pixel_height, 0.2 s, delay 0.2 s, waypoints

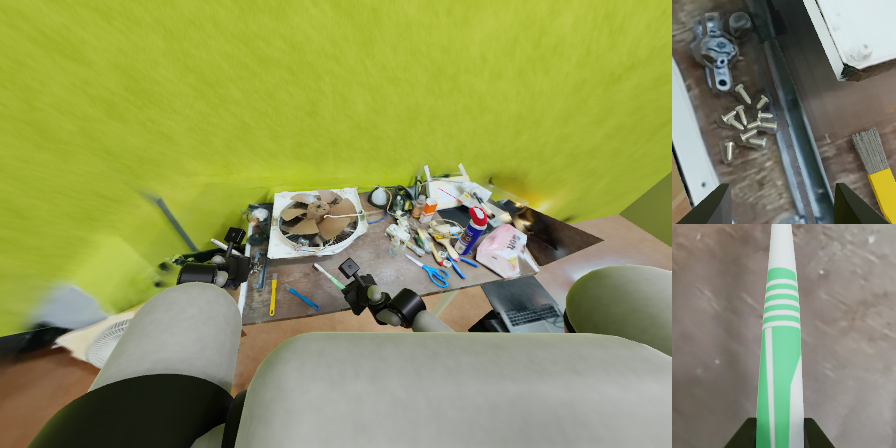R 30 641 335, -52 70 49, 70 1 72, 15. L -278 590 395, 14 77 63, 98 0 -21, 34. Base. Camera 702, 0 72 69, 100 0 0

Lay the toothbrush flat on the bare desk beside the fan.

R328287059500493500485 L247265112500500501501 B499500500
